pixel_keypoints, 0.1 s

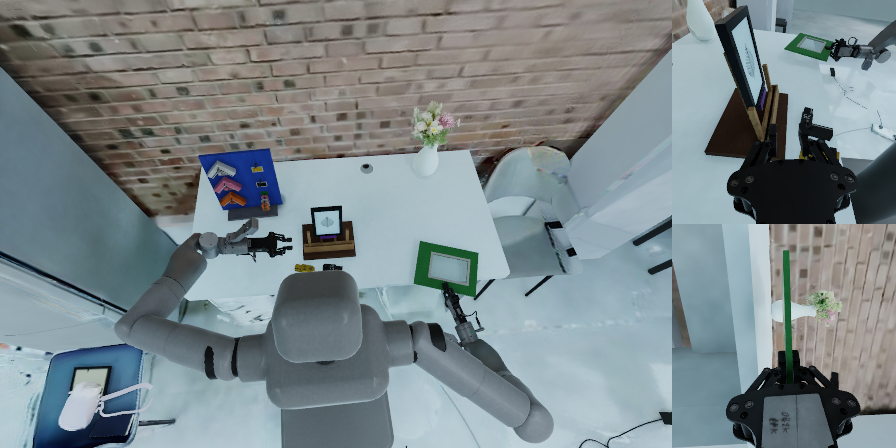R 386 222 1218, -29 -85 44, -3 -45 -89, 6. L -166 69 1191, 97 -2 24, 16 81 -56, 25. Camera 1220, -1 -47 -88

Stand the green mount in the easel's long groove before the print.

R614627501595581487596580494 L417531500453540498452519503
